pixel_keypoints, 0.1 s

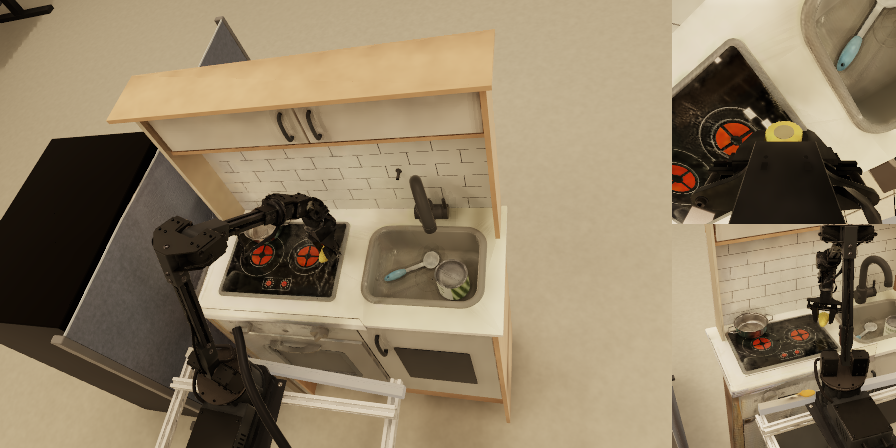R -17 53 1069, 29 56 78, 65 48 -58, 32. Camera 916, -30 -55 -78

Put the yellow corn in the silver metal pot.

R472488496488533488495540506
